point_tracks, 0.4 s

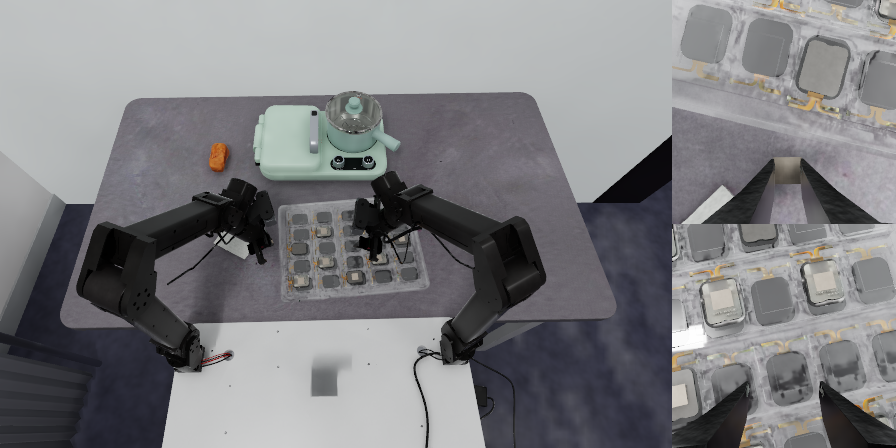R 58 35 948, -50 36 79, 12 -87 48, 43. L -175 46 961, 35 33 88, 34 82 -45, 16. Camera 916, 2 -48 -88
0: (387.1, 220.6, 0.854)
1: (357.4, 248.8, 0.933)
2: (359.6, 227.0, 0.963)
10: (241.9, 227.0, 0.856)
11: (270.4, 247.8, 0.952)
12: (266.7, 236.1, 0.969)

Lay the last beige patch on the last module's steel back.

0: (410.9, 218.4, 0.843)
1: (376.7, 245.3, 0.922)
2: (379.1, 223.3, 0.952)
10: (259.6, 223.7, 0.856)
11: (286.2, 247.6, 0.948)
12: (285.6, 237.1, 0.962)
